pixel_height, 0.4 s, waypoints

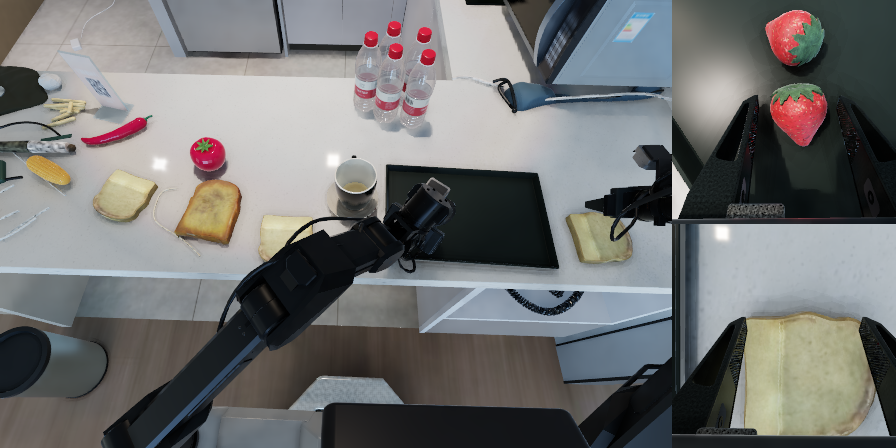R 560 626 359, -1 86 51, 100 0 2, 68. L 185 670 342, 45 69 56, 78 0 -63, 50. Camera 693, 0 89 45, 100 0 0

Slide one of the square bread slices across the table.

R606205062499500500501 L422221023500500500499
